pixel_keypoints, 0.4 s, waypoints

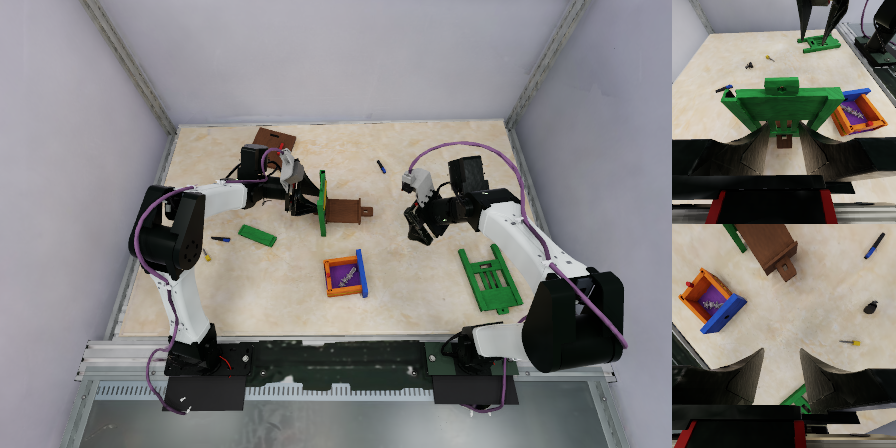R 198 7 839, -54 8 84, 59 -68 44, 56. L -41 -61 898, 99 10 11, -4 88 -48, 44. Camera 862, -3 -48 -88

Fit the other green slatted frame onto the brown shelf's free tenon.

R670556462622556497646541476 L439458500484478503485454497
